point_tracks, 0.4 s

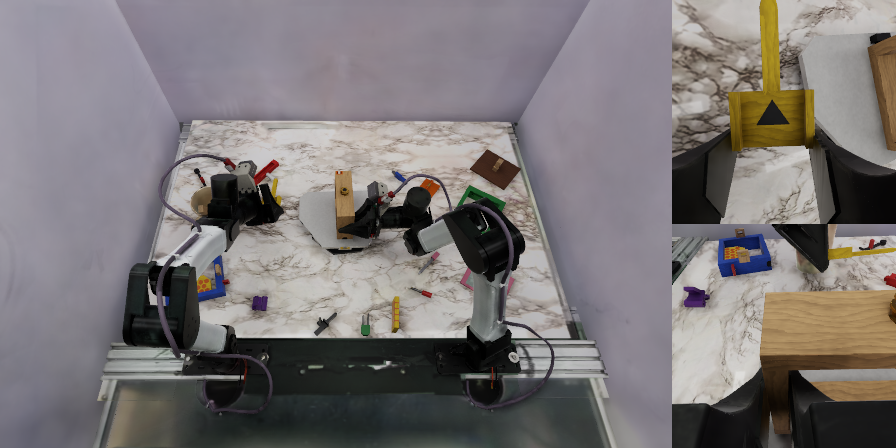R 19 6 971, -100 3 -4, -4 -86 52, 12. L -177 -39 1006, 38 -35 86, 90 -6 -43, 56. Camera 951, 1 -50 -87
0: (388.8, 224.9, 0.976)
1: (343.6, 231.4, 0.963)
2: (343.0, 220.9, 0.980)
10: (244.4, 225.4, 0.903)
11: (282.3, 208.6, 0.990)
12: (259.2, 210.7, 1.022)

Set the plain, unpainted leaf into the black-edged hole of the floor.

0: (388.8, 225.7, 0.978)
1: (343.7, 234.6, 0.961)
2: (342.9, 218.7, 0.986)
10: (244.5, 225.4, 0.903)
11: (280.6, 208.7, 0.992)
12: (260.8, 210.5, 1.019)
